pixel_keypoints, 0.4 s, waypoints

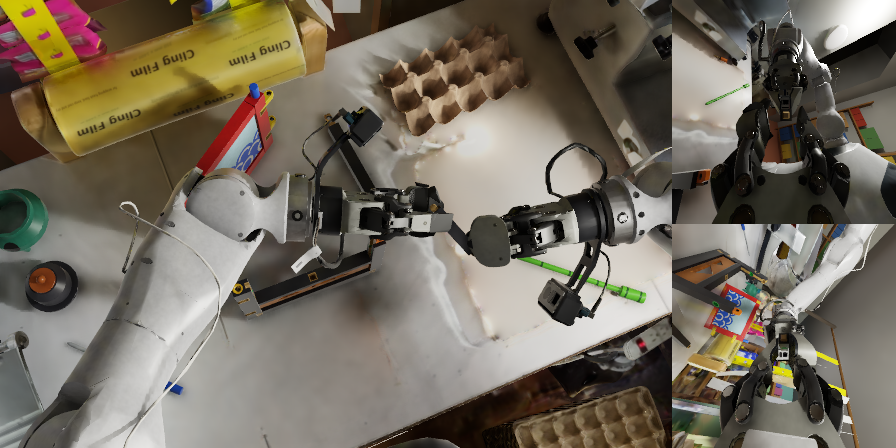R 160 21 854, -98 22 0, 4 20 -98, 13. L 118 -8 848, 100 5 6, 5 20 -98, 33. Camera 1063, 0 -30 -95

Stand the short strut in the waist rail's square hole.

R737493500635524492639529508 L499479498603490517600485479
